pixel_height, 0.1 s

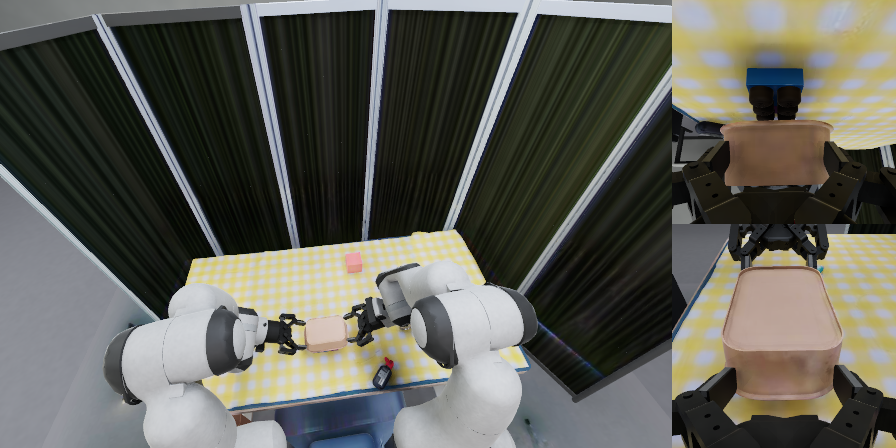R 12 1037 450, -84 53 -7, -9 -1 100, 80. L -150 1038 428, 84 53 11, -12 -1 99, 80. Camera 1138, -2 72 70, 100 3 0

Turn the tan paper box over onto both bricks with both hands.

R347331095498498501499 L305336095498501499499
